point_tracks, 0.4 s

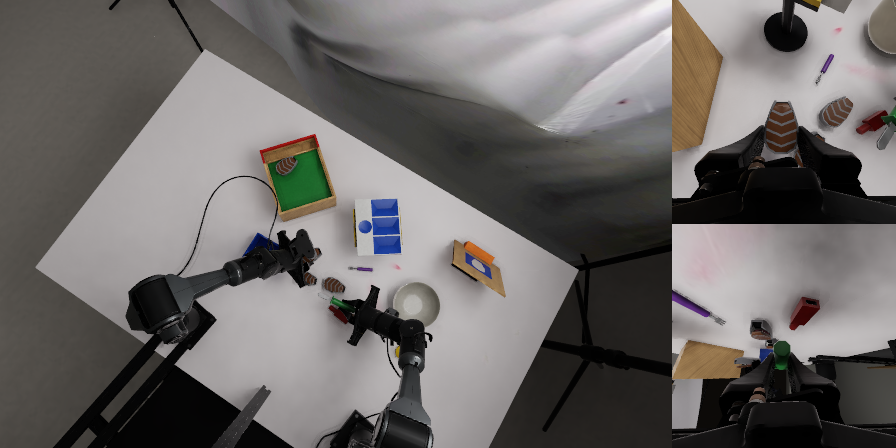R 27 230 1085, -67 -18 72, -41 90 -16, 16. L -86 95 1120, 44 1 90, 41 89 -21, 42. Camera 1187, 0 -19 -98
0: (378.3, 322.2, 0.998)
1: (348.5, 300.5, 1.087)
2: (343.2, 312.8, 1.082)
10: (282.5, 259.9, 1.012)
11: (310.2, 266.8, 1.113)
12: (301.8, 247.3, 1.126)

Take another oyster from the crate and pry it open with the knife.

0: (378.8, 321.9, 0.991)
1: (347.7, 301.7, 1.078)
2: (344.7, 308.4, 1.075)
10: (293.3, 258.8, 1.028)
11: (313.7, 252.6, 1.138)
12: (309.0, 247.7, 1.142)
